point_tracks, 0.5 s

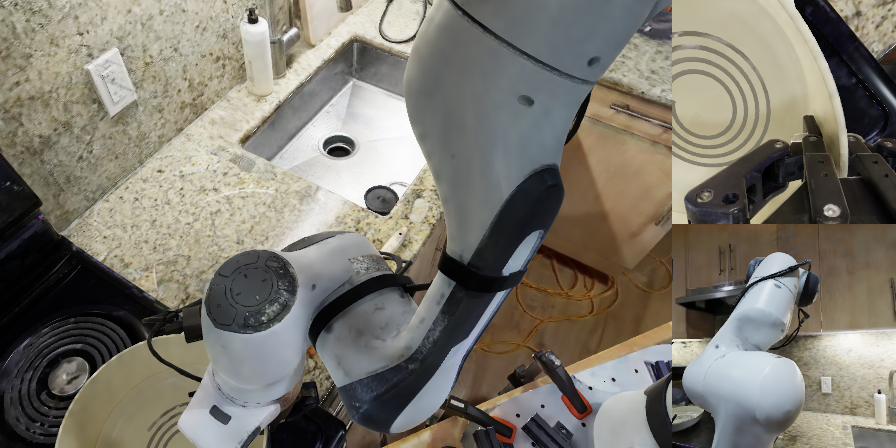R -92 257 637, -9 60 80, 97 -13 21, 6. Camera 939, 0 -60 -80
0: (262.5, 391.9, 0.541)
1: (255.5, 424.3, 0.634)
2: (275.2, 420.0, 0.640)

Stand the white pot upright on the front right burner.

0: (260.3, 393.2, 0.544)
1: (238.3, 429.4, 0.632)
2: (288.7, 418.3, 0.646)
